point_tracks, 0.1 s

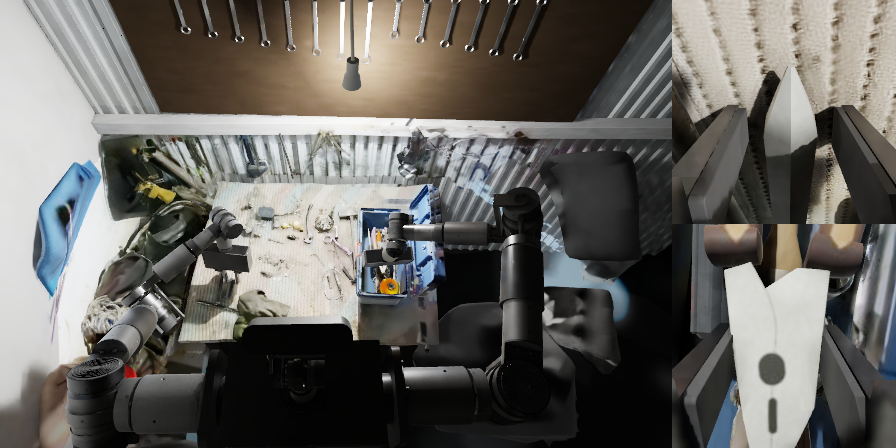R 158 131 1394, -2 23 97, 100 -8 4, 30. L -364 196 1423, -4 74 67, 99 10 -5, 32. Camera 1319, 1 -54 -84
0: (387.1, 256.9, 1.277)
1: (374.8, 262.7, 1.393)
2: (389.3, 261.6, 1.395)
10: (227.3, 256.3, 1.342)
11: (239.4, 280.5, 1.421)
12: (224.9, 279.0, 1.424)

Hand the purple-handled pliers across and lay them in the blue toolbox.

0: (387.2, 256.8, 1.277)
1: (372.3, 262.8, 1.393)
2: (391.9, 261.3, 1.395)
10: (226.9, 256.3, 1.342)
11: (234.9, 280.1, 1.422)
12: (229.3, 279.5, 1.423)
